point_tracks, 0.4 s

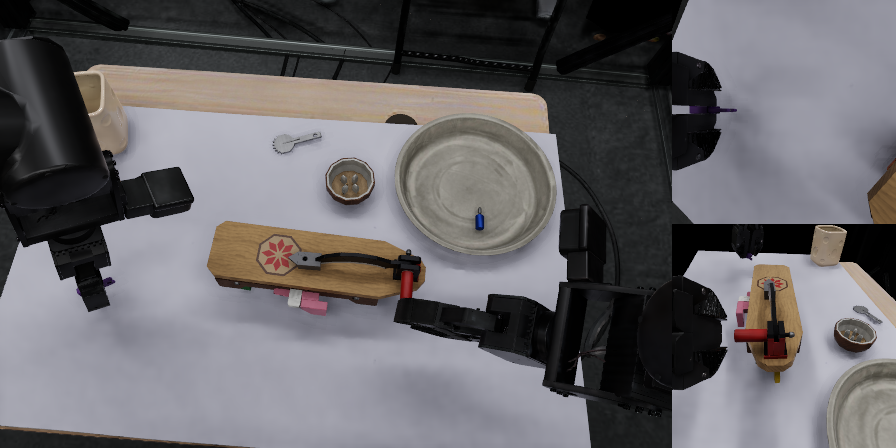R 88 107 634, -69 0 73, 67 37 64, 0. L -320 83 709, -24 51 83, 44 82 -37, 7. Camera 759, 0 -41 -91
0: (504.9, 330.5, 0.547)
1: (406.1, 313.1, 0.627)
2: (416.1, 317.6, 0.640)
10: (77.4, 243.5, 0.610)
11: (94.5, 296.1, 0.704)
12: (88.7, 278.1, 0.714)

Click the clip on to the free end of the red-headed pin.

0: (504.9, 330.3, 0.547)
1: (406.1, 313.0, 0.627)
2: (416.0, 317.5, 0.640)
10: (79.4, 234.3, 0.589)
11: (92.1, 286.3, 0.684)
12: (89.2, 272.3, 0.692)
